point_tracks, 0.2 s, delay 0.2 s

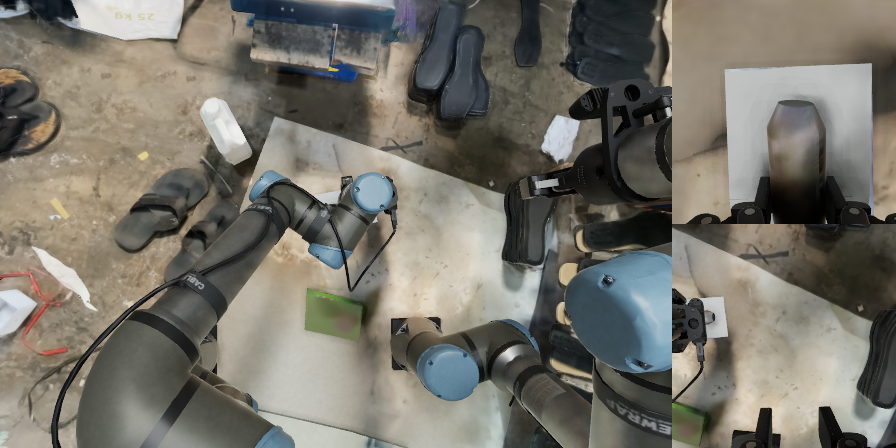R 310 -53 530, -9 5 99, 99 -13 10, 34. L 28 -47 925, -10 4 99, 17 99 -3, 36. Camera 949, 10 -4 -99
0: (602.6, 174.8, 0.410)
1: (519.5, 192.0, 0.527)
2: (551.5, 187.8, 0.532)
10: (353.4, 201.9, 0.806)
11: (348.2, 216.9, 0.924)
12: (344.7, 196.4, 0.926)

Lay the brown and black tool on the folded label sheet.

0: (602.4, 174.9, 0.410)
1: (519.4, 192.0, 0.527)
2: (551.5, 187.9, 0.532)
10: (352.8, 201.9, 0.811)
11: (346.7, 210.3, 0.930)
12: (345.4, 203.1, 0.930)
